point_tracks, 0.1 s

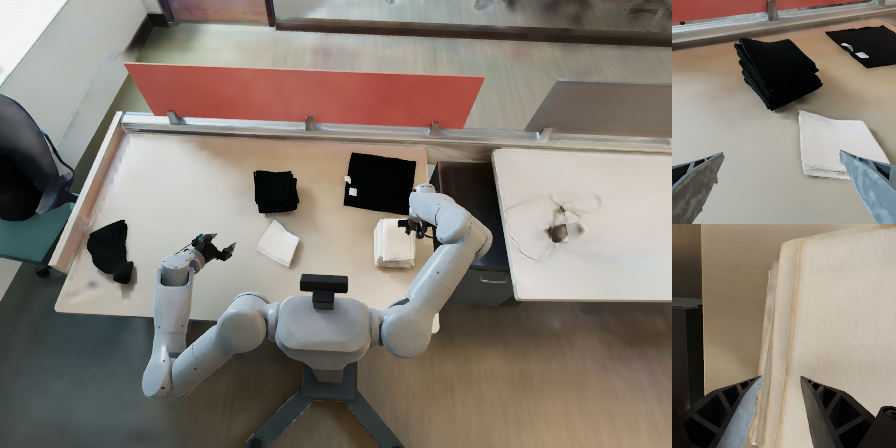R 305 39 1425, 0 48 88, -100 1 0, 26. L -414 62 1337, 35 -38 86, 91 37 -20, 83. Camera 1414, 0 -47 -88
0: (418.9, 219.1, 1.320)
1: (418.5, 233.8, 1.426)
2: (407.0, 233.9, 1.425)
10: (203.6, 255.4, 1.234)
11: (236.7, 246.0, 1.326)
12: (213.4, 235.5, 1.347)

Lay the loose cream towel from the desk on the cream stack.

0: (419.0, 219.1, 1.319)
1: (418.7, 233.8, 1.424)
2: (407.0, 233.8, 1.424)
